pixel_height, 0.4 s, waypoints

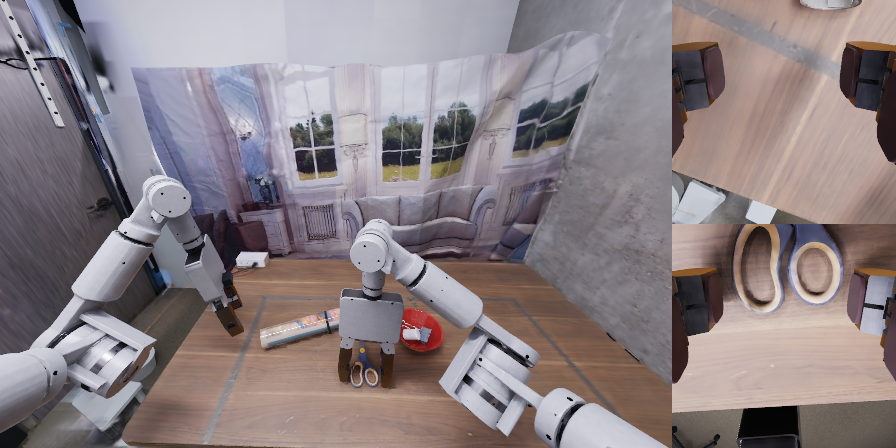R 82 695 380, -2 99 -14, 99 0 -16, 101. L -319 609 515, 16 99 6, 35 0 -94, 96. Base. Camera 717, 0 46 89, 100 0 0

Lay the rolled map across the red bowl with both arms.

R365368063508500512499 L237317107500500500499 B500500500
